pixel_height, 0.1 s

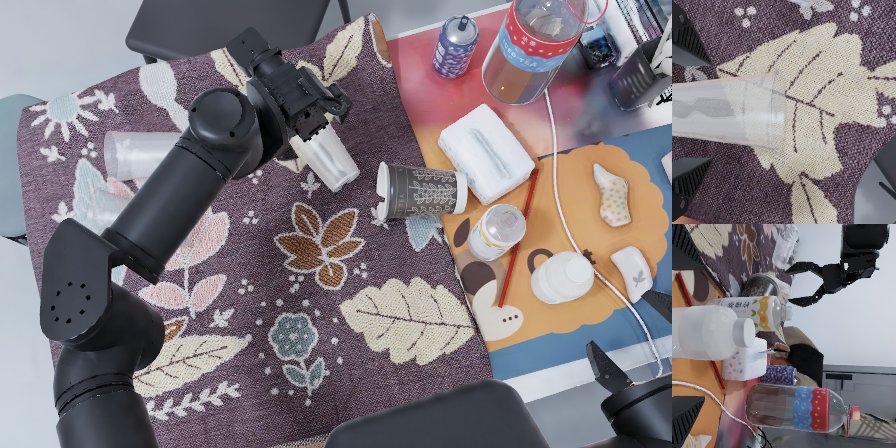R 392 919 106, -62 18 76, 77 0 63, 108. L -33 951 387, 12 99 7, 79 -13 60, 85. Camera 1030, 0 97 25, 100 0 0

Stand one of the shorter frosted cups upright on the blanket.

R608309110500500500499 L318145041499500500497
